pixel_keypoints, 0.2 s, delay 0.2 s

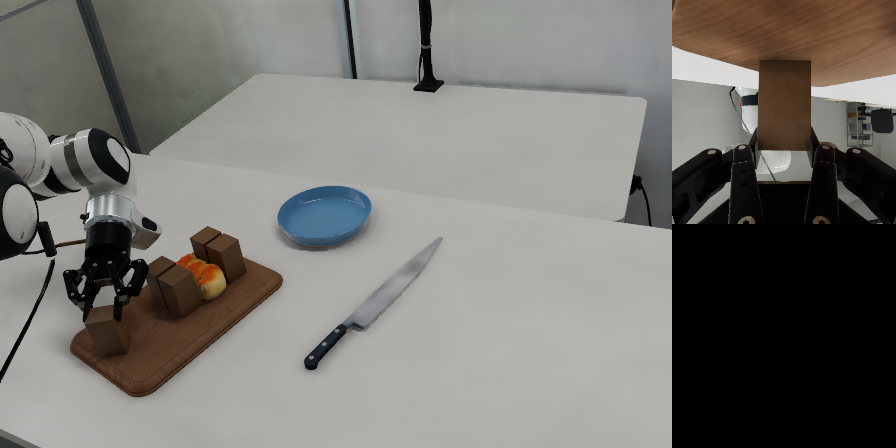R -378 149 1026, 13 81 -58, 99 -15 1, 46. Camera 738, -12 -82 -56

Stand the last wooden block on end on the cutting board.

R274545499242643500294631501
